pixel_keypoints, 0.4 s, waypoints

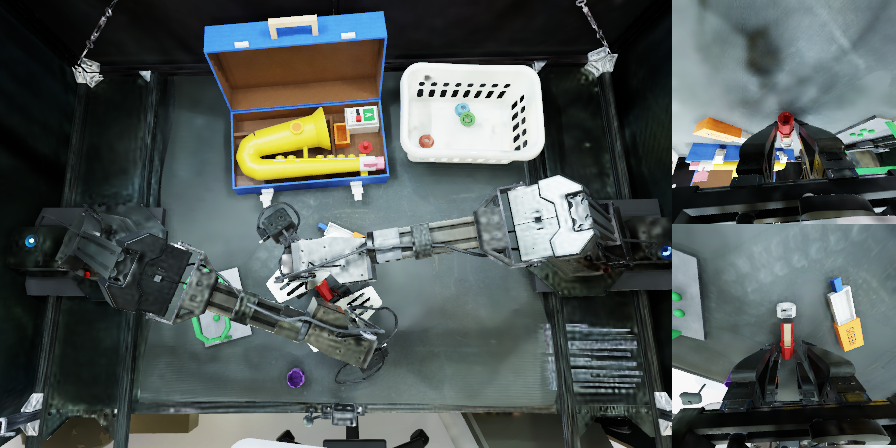R -43 100 799, 0 21 98, 80 -58 13, 40. L -17 141 825, -25 -17 95, -81 57 -11, 22. Camera 860, -2 -22 -98

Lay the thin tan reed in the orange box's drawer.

R477569498467594498494563499 L508639500487609501496601498
